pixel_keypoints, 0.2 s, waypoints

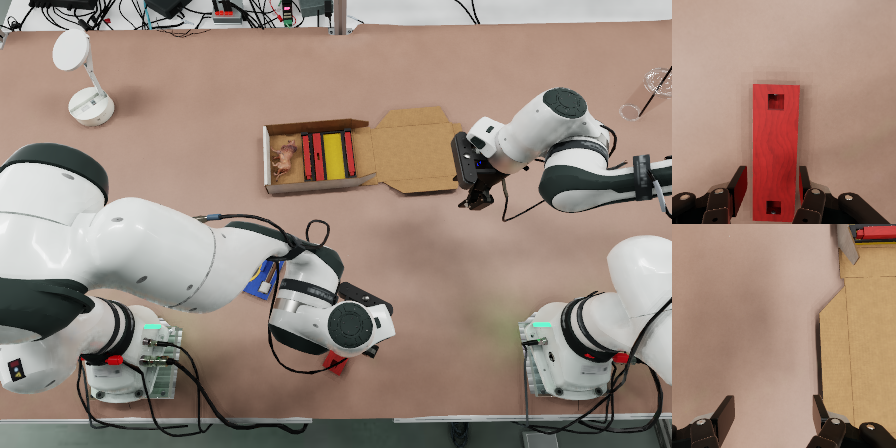R 307 -78 982, -24 36 90, -8 -93 35, 70. L 25 276 935, 1 36 93, 88 43 -18, 48. Camera 1037, -1 -34 -94

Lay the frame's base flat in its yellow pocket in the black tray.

R651418500626480499620427501 L511669528526690523495661527
